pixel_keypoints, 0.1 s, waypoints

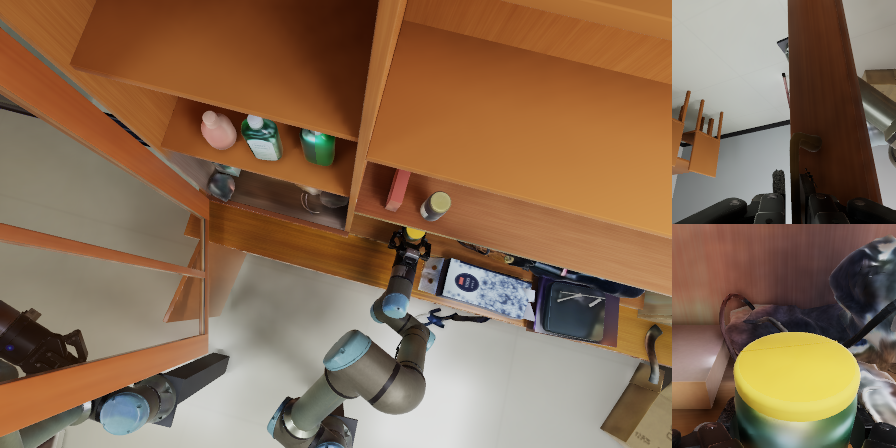R 269 22 1440, 30 -76 57, 94 33 -6, 69. L -482 302 813, 63 66 42, 67 -73 14, 12. Camera 1919, 0 -18 -98

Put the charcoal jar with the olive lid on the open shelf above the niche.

R572554470573507470587515472 L197682499259724499249739500
